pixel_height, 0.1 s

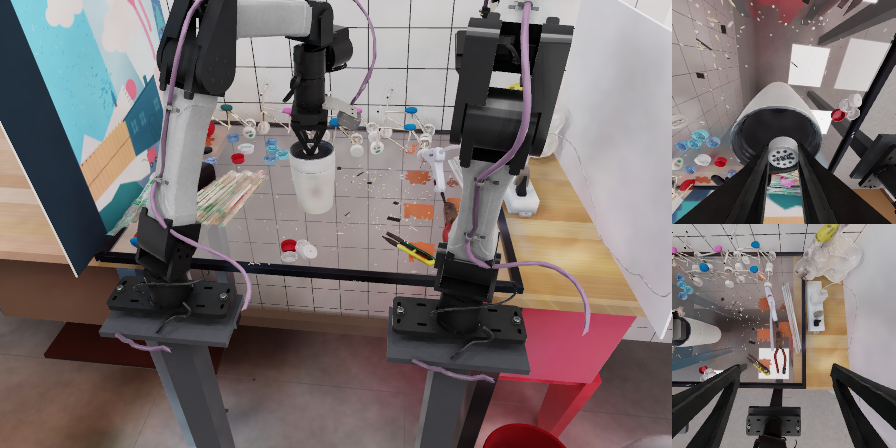R 253 314 781, 4 88 48, 99 1 -10, 90. L -56 484 870, -3 100 -4, -1 -4 -100, 27. Camera 635, -1 62 79, 100 1 0

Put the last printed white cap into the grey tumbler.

R493078322 L314154128503500498489
